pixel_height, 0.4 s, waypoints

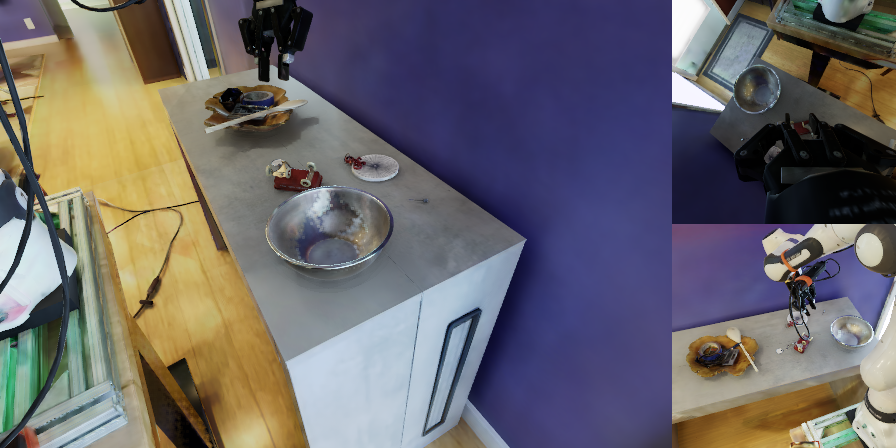R -115 197 630, -8 88 -47, -86 18 47, 38. Camera 439, -4 64 76, 100 6 0

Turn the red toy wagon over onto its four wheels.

R308139095449465528501
